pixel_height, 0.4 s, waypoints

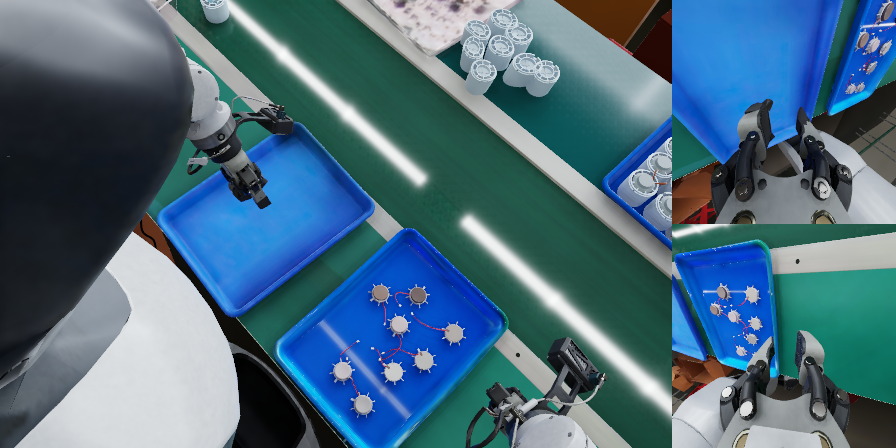R 246 849 60, 0 92 39, 65 29 -70, 29. L -136 871 402, 35 88 -31, 57 -46 -68, 29. Camera 967, 0 93 37, 100 0 0

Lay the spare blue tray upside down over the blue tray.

R511413136506503491501 L238171089491503497501
